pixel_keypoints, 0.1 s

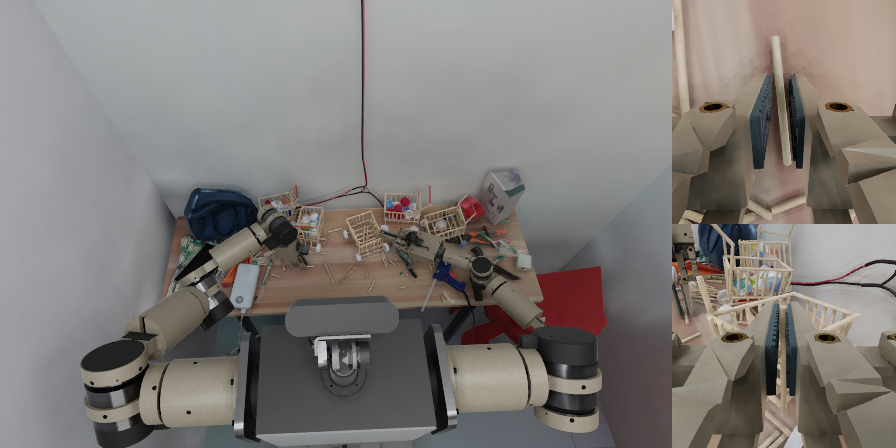R 156 33 1307, -83 -28 47, 48 -78 39, 4. L -110 136 1383, 25 52 81, -11 85 -51, 10. Camera 1267, -2 -52 -85

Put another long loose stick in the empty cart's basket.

R583533500548518501549513499 L457535500468564502469556498
